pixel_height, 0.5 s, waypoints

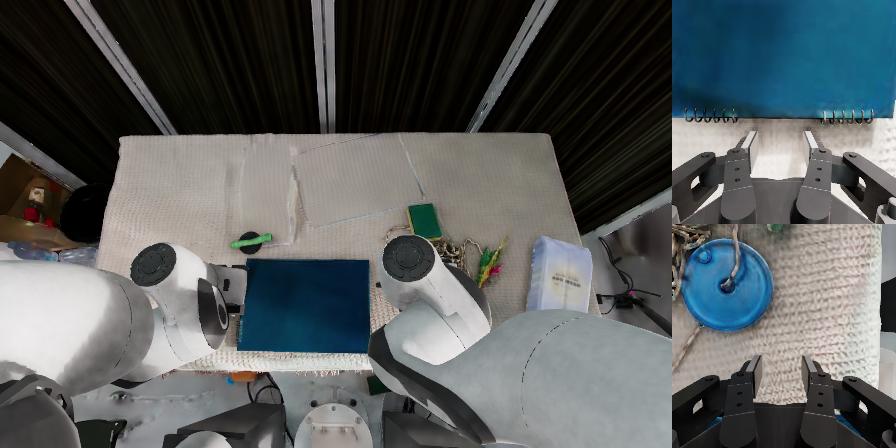R 154 799 142, 17 99 0, -1 0 -100, 36. L -236 846 147, 8 100 0, -1 0 -100, 41. Camera 869, 0 93 37, 100 0 0

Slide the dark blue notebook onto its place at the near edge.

R405303059500500500499 L241302019500501499501
